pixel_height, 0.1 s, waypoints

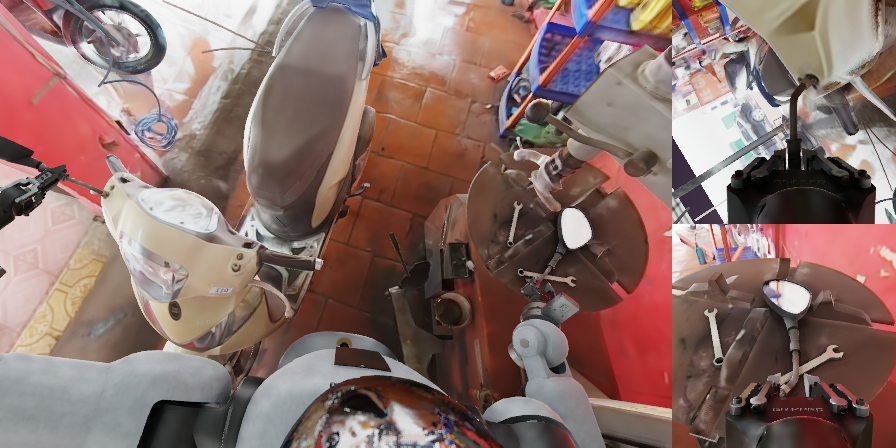R 572 902 182, 54 63 56, 73 -2 -69, 28. L -595 621 365, 41 29 86, -55 83 -2, 20. Camera 962, 0 93 36, 100 0 0

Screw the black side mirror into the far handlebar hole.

R543281061501500499501 L062169341501505500480
